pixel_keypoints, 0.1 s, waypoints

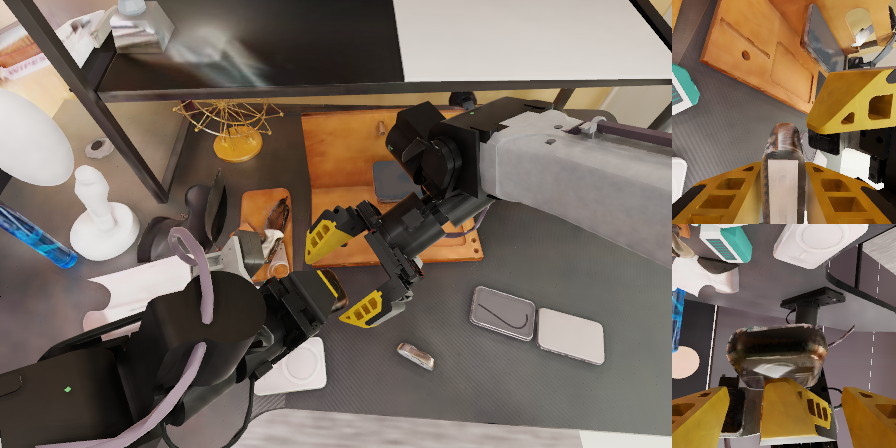R -4 67 417, -78 60 20, 50 78 -37, 70. L -23 82 430, 57 -24 79, 57 -58 -58, 23. Camera 552, -3 -52 -85

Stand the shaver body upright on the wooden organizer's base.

R596477495487520501529626500 L401673485481586514467607491
